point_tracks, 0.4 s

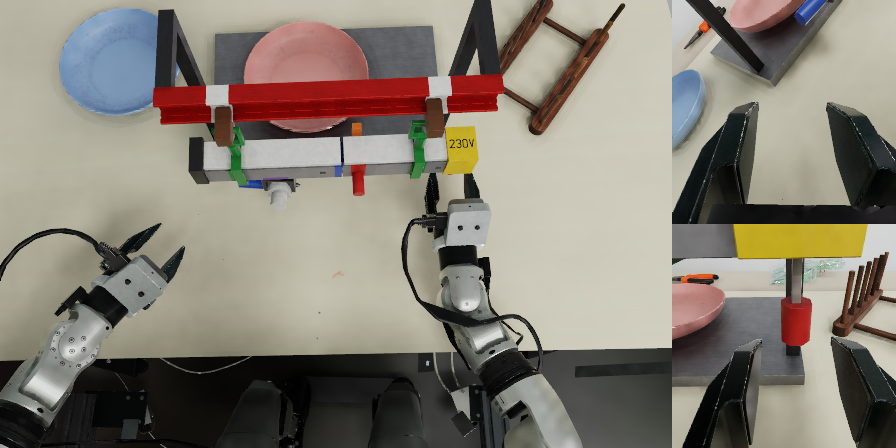R 153 -67 787, -4 -96 29, 100 -4 0, 39. L -218 23 754, 49 -67 55, 63 71 31, 38. Camera 830, 0 -28 -96
0: (458.5, 261.2, 0.752)
1: (427.9, 175.0, 0.787)
2: (471.4, 173.2, 0.787)
10: (99.7, 311.9, 0.687)
11: (182.4, 257.3, 0.763)
12: (149.9, 225.4, 0.744)

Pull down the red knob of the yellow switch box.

0: (468.7, 285.4, 0.744)
1: (436.8, 197.1, 0.778)
2: (481.8, 195.2, 0.778)
10: (99.7, 311.9, 0.687)
11: (182.5, 257.4, 0.763)
12: (149.6, 225.1, 0.744)
